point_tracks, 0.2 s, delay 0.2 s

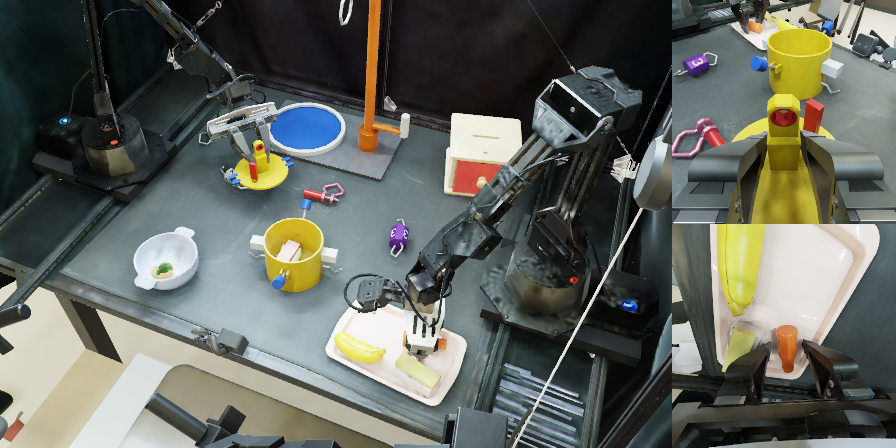R 150 208 1077, -3 68 73, 18 -72 67, 46. L -158 -134 1273, 42 86 -27, -89 33 -31, 24. Camera 948, 0 -68 -74
0: (430.9, 302.0, 0.989)
1: (419.2, 357.8, 1.055)
2: (422.3, 326.3, 1.099)
10: (238.7, 113.0, 1.306)
11: (250.7, 163.0, 1.266)
12: (270.1, 156.7, 1.280)

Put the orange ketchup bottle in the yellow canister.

0: (432.2, 304.0, 0.992)
1: (421.9, 357.3, 1.062)
2: (424.3, 328.6, 1.101)
10: (238.8, 112.9, 1.306)
11: (256.1, 161.2, 1.270)
12: (265.0, 158.3, 1.276)
